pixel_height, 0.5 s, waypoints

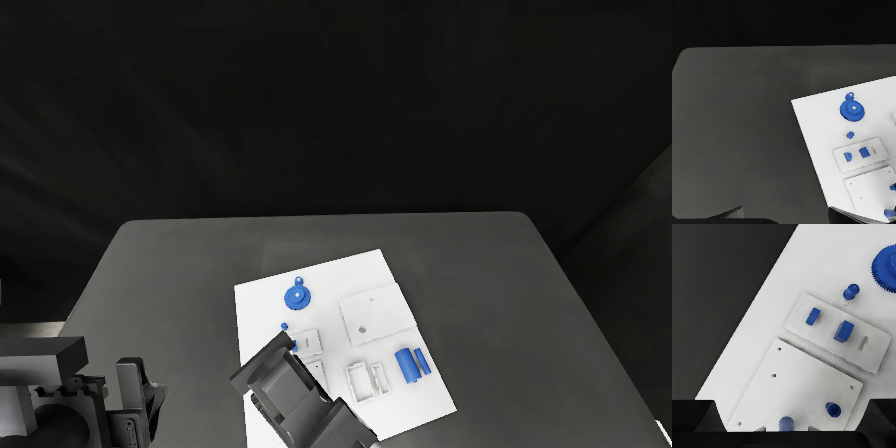R -58 585 60, -36 86 35, 71 1 71, 36. L -255 414 56, -3 65 76, 100 0 3, 74. Camera 642, 1 77 63, 100 -1 0

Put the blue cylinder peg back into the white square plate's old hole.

R301412048498500498497 L131397228
